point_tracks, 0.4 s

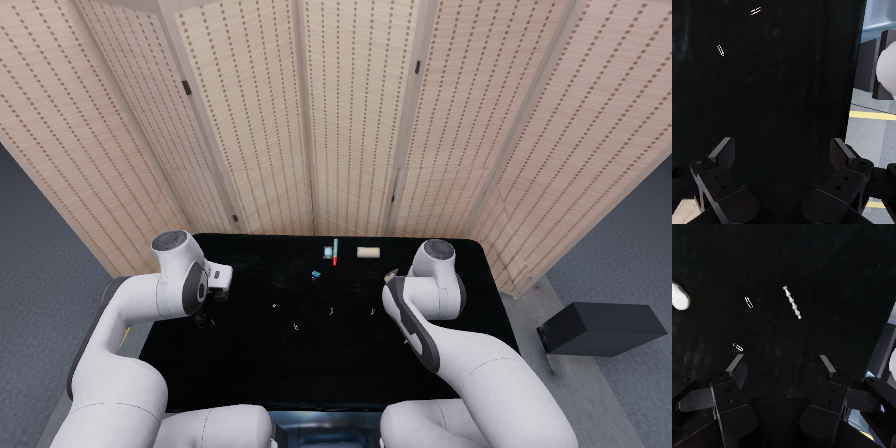R 238 264 935, 0 63 77, 23 75 -61, 62. L -356 248 860, -2 66 75, 4 75 -66, 85. Camera 1140, 0 -65 -76
0: (419.0, 289.7, 0.842)
1: (405.8, 295.3, 0.960)
2: (415.8, 319.4, 0.909)
10: (201.5, 288.5, 0.770)
11: (210.2, 326.3, 0.825)
12: (218.6, 292.5, 0.894)

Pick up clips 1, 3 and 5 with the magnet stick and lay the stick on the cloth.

0: (422.9, 309.5, 0.954)
1: (410.3, 318.5, 1.058)
2: (420.5, 329.5, 1.032)
10: (148.5, 303.7, 0.734)
11: (161.1, 342.3, 0.789)
12: (174.4, 305.9, 0.858)
